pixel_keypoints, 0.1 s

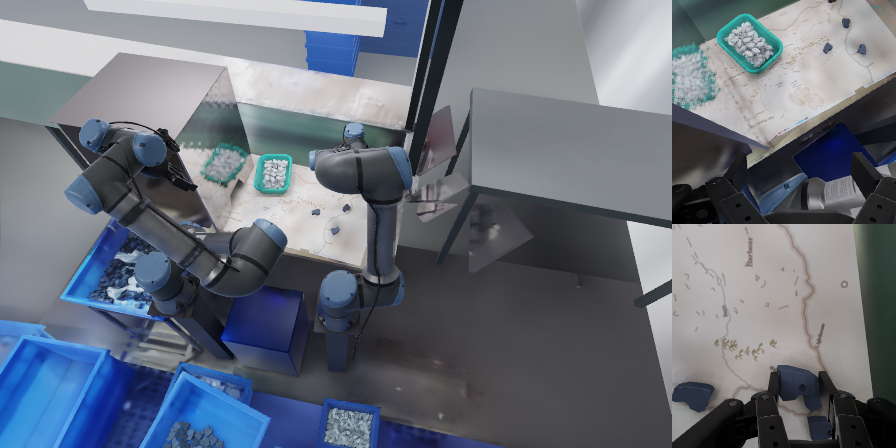R 71 -179 1586, -1 56 83, 46 -73 50, 36. L -463 -135 1103, 33 24 91, 71 58 -40, 87. Camera 1250, 0 -56 -83

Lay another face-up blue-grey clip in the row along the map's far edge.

R517411517515441521516436510 L323413500363450498343422502
